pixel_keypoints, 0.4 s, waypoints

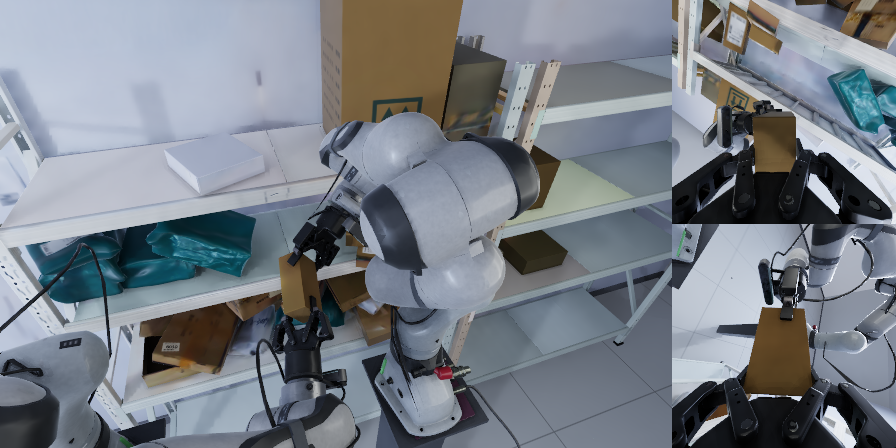R -86 112 897, -57 82 -12, -43 -42 -80, 85. L -79 183 845, -9 -78 62, -89 34 29, 58. Camera 907, 0 -80 -61

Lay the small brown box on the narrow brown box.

R498516507471579483461565516 L466703503459626493473621511
